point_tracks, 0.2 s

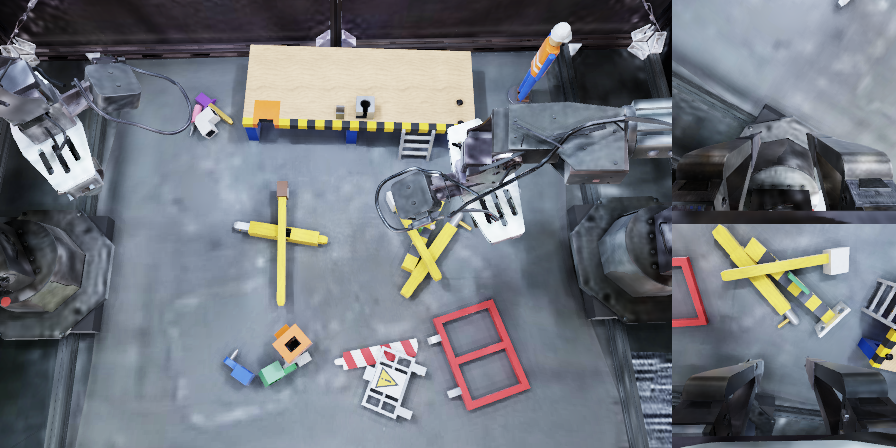R 195 -32 675, 13 23 96, -26 -93 26, 36. L -319 -63 624, 0 32 95, 56 78 -26, 36. Camera 787, 0 -31 -95
0: (492.0, 172.1, 0.559)
1: (483.7, 219.9, 0.667)
2: (470.3, 182.7, 0.682)
10: (31.3, 127.9, 0.510)
11: (96.4, 191.9, 0.616)
12: (77.6, 158.7, 0.631)

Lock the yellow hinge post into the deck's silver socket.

0: (471.5, 191.2, 0.565)
1: (468.6, 231.6, 0.674)
2: (451.1, 196.8, 0.688)
10: (31.1, 128.0, 0.510)
11: (96.2, 191.6, 0.617)
12: (77.8, 159.1, 0.631)
